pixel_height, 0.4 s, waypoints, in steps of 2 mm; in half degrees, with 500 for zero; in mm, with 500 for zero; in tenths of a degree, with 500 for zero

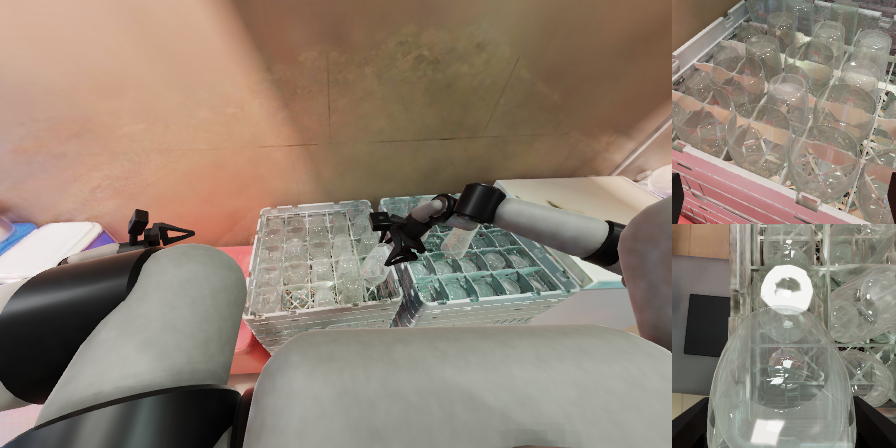R 127 450 333, -48 87 -7, -12 1 99, 58. L -380 435 352, 80 34 50, 53 0 -85, 89. Base. Camera 1410, 0 71 70, 100 0 0

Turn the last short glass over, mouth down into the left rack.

R386259467505499476459 L191244488500500501501 B500500500
